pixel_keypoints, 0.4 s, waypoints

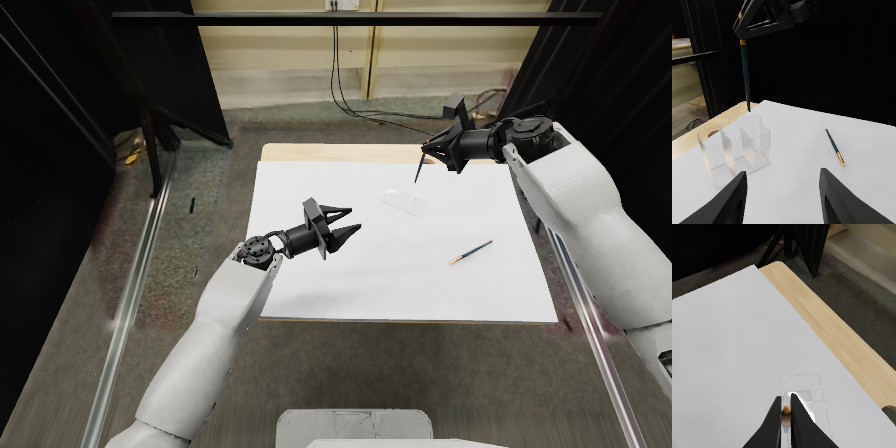R 202 -169 732, -68 -12 72, 57 -71 42, 6. L 34 -10 724, 91 -35 24, 42 78 -46, 44. Camera 819, 0 -51 -86

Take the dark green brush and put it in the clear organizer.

R636374558584383554588376549 L465523500523512498508475502
